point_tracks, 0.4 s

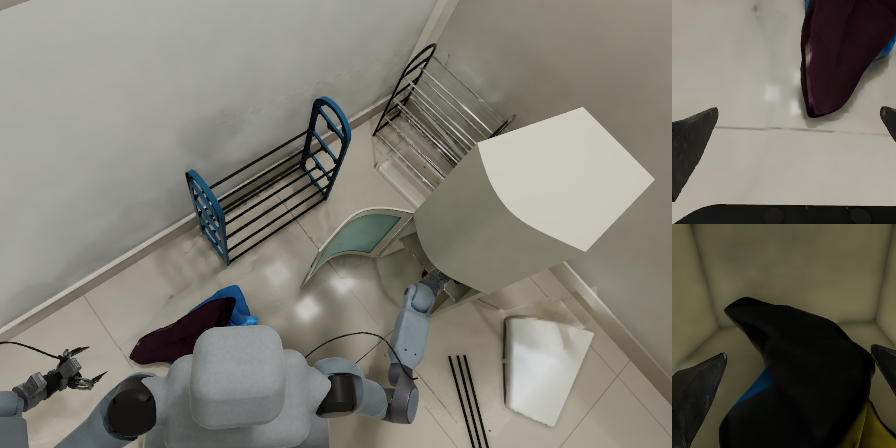R 479 103 1654, 69 -48 54, 64 75 -16, 92. L -769 437 1454, 42 -19 89, 66 74 -15, 100. Camera 1804, 19 -36 -91
0: (448.0, 269.4, 1.589)
1: (455.6, 240.6, 1.664)
2: (476.7, 263.7, 1.645)
10: (62.9, 377.5, 1.347)
11: (109.2, 373.8, 1.445)
12: (87.6, 344.7, 1.463)

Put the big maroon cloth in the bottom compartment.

0: (429.8, 291.4, 1.532)
1: (434.9, 258.5, 1.603)
2: (458.9, 280.5, 1.590)
10: (62.9, 377.4, 1.347)
11: (109.3, 373.8, 1.445)
12: (87.5, 344.6, 1.463)
